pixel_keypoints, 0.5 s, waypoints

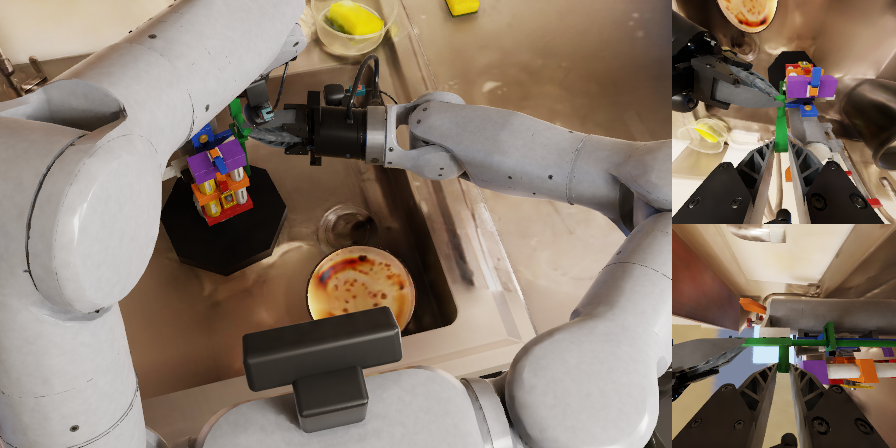R -113 -125 920, -100 -3 2, 0 44 90, 11. L -133 -173 882, -19 8 98, -89 40 -21, 14. Camera 1115, 0 -44 -90

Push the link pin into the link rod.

R506363500414351506415364494 L400252500377306498413286501
